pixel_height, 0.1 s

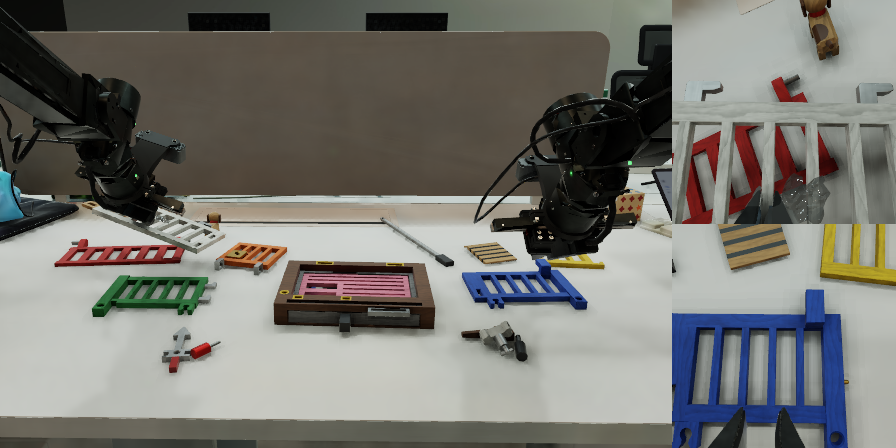R 270 274 685, 0 76 65, 100 -2 2, 18. L -284 266 808, 3 75 66, 92 24 -31, 6. Camera 343, 0 32 95, 100 0 0

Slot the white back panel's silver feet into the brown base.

R543255068500500500499 L162195115503530528494
